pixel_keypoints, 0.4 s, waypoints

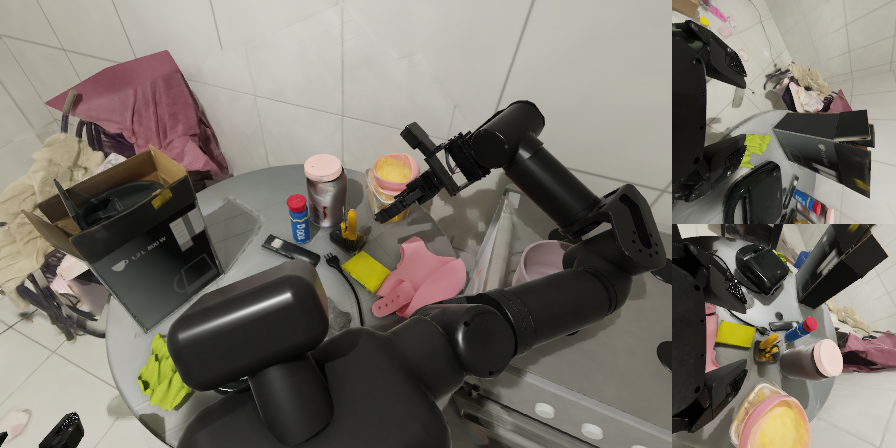R 109 -24 885, -64 44 63, 50 -39 78, 82. L -470 312 579, -25 -18 95, 96 -21 21, 82. Camera 808, -1 -68 -73

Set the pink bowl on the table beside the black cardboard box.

R569409517526462519546446515
